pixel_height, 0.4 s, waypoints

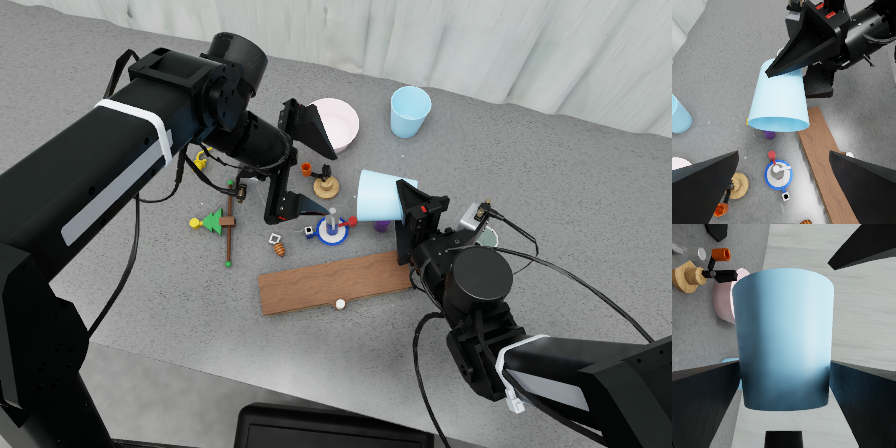R 101 559 253, -36 23 90, -7 -97 22, 62. L -5 523 263, 69 72 -8, -12 1 -99, 83. Camera 743, 2 93 36, 100 -2 0

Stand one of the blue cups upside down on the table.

R470188164505502438482 L327183222498501499501
